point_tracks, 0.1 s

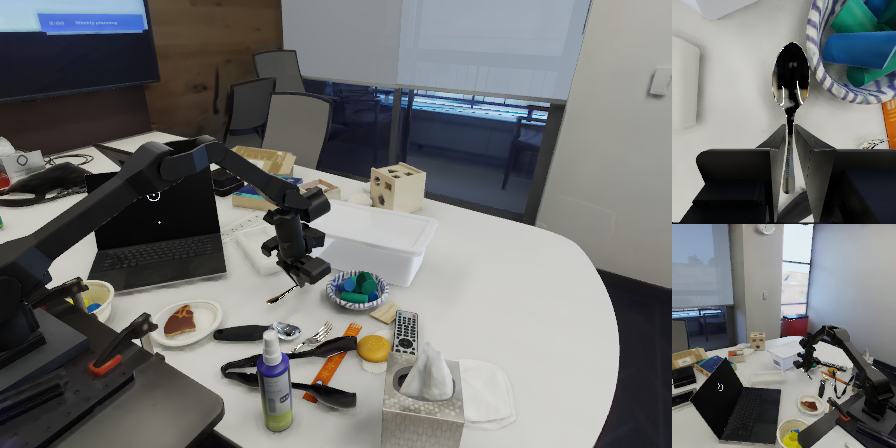R -87 138 966, 11 83 54, 69 33 -64, 7. Camera 616, 0 -89 -45
0: (290.7, 241.0, 0.900)
1: (295.6, 279.6, 0.974)
2: (303.0, 284.5, 0.957)

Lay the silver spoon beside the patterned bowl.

0: (294.6, 241.9, 0.893)
1: (299.2, 281.3, 0.965)
2: (305.9, 284.2, 0.954)
